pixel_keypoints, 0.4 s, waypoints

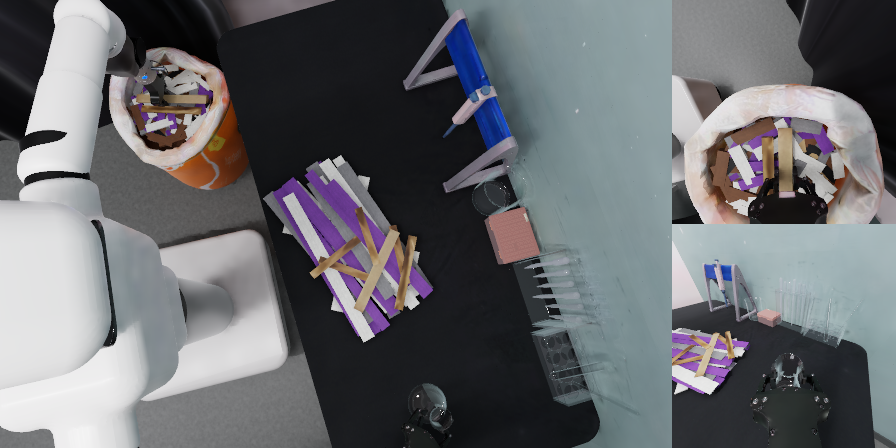R 201 385 965, 62 -69 38, 77 63 -10, 39. L -494 -363 1393, 0 18 98, 3 -98 18, 23. Camera 1154, 0 -16 -99

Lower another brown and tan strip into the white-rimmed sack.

R566861500597783498604793502 L314282500331299501329326499
